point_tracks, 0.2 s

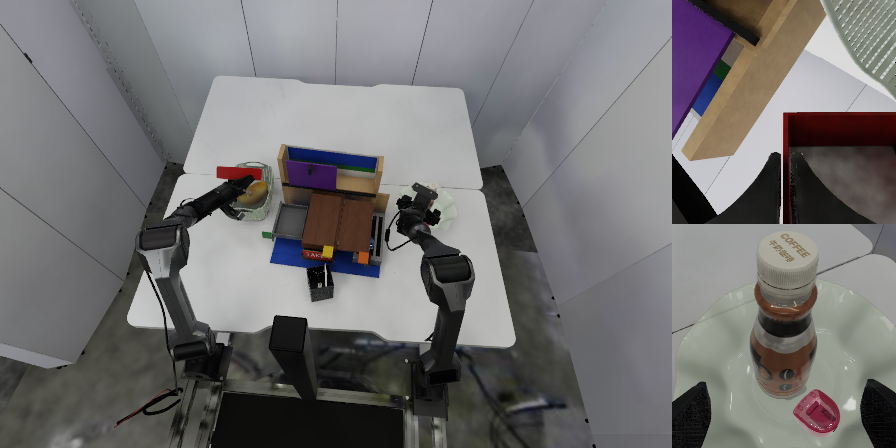R 288 -60 1150, 39 -26 88, 86 46 -25, 80. L -280 -144 1111, 67 -54 50, -67 -15 73, 3. Camera 1065, 3 -52 -85
0: (415.2, 214.4, 1.044)
1: (408.4, 199.5, 1.162)
2: (435.7, 212.7, 1.138)
10: (218.0, 198.2, 1.051)
11: (247.7, 179.2, 1.119)
12: (251.1, 179.6, 1.103)

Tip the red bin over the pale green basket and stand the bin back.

0: (415.2, 214.4, 1.044)
1: (408.3, 199.5, 1.163)
2: (435.8, 212.7, 1.138)
10: (218.5, 199.5, 1.054)
11: (248.9, 181.3, 1.122)
12: (251.9, 181.9, 1.107)
